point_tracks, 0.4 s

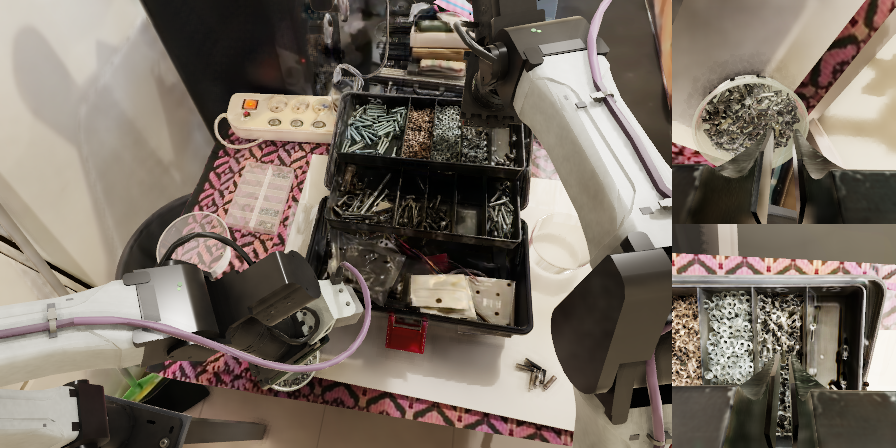R 221 -158 613, 21 -17 96, 97 13 -19, 7. L -60 198 566, 47 44 76, 40 67 -63, 16. Camera 646, -11 -46 -88
0: (493.7, 112.5, 0.497)
1: (471.5, 119.7, 0.616)
2: (490.2, 121.0, 0.610)
10: (236.9, 347.3, 0.474)
11: (297.7, 376.3, 0.554)
12: (289.2, 353.7, 0.577)

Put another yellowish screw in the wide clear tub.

0: (493.3, 112.5, 0.499)
1: (467.4, 120.2, 0.618)
2: (493.9, 122.0, 0.611)
10: (242.8, 349.0, 0.486)
11: (297.4, 378.7, 0.568)
12: (288.8, 357.1, 0.590)
